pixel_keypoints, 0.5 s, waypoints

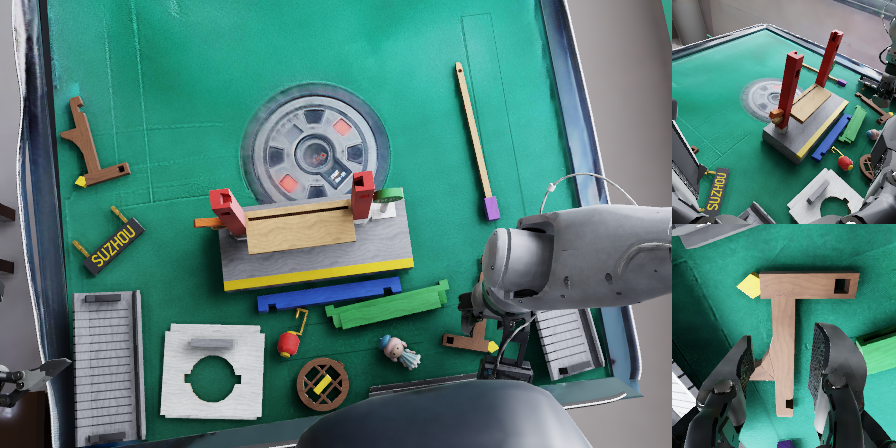R 222 145 1100, -4 41 91, -99 -15 2, 40. L -333 100 812, 70 -69 15, 70 65 -28, 120. Camera 1147, 0 -17 -98

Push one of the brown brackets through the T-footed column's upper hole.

R662616525664657523622647523 L128752500240703499164569501
